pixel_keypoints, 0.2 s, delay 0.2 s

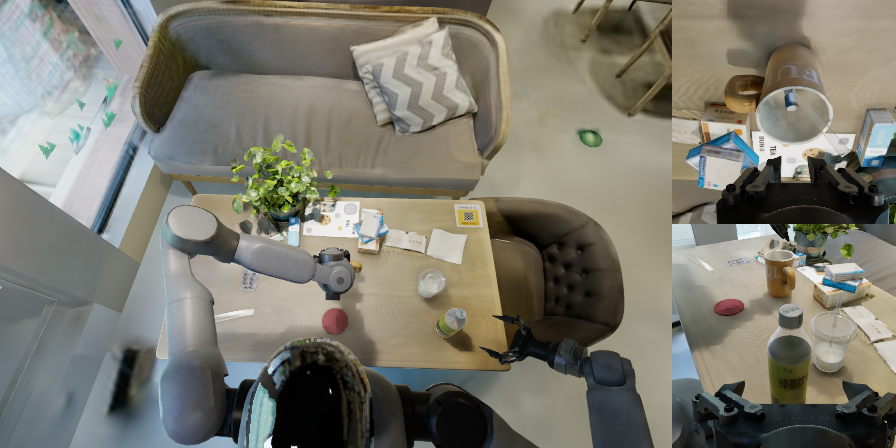R 435 310 1078, -68 -13 72, 53 -77 36, 99. L -1 87 1206, 3 -12 99, -100 -1 3, 28. Camera 1296, -2 -44 -90

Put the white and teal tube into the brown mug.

R692682500640689498657631501 L484533509479532510497526508
